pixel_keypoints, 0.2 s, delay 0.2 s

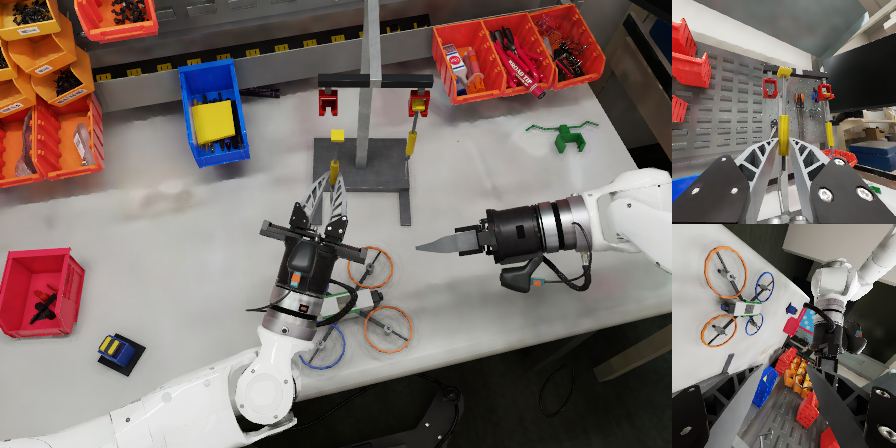R 133 27 794, -94 17 29, -30 -1 -95, 49. L -5 -59 751, 29 -95 10, 96 28 -9, 11. Camera 916, 0 -47 -88

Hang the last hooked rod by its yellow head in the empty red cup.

R672520508590536504586533497 L469540508499420507486415507
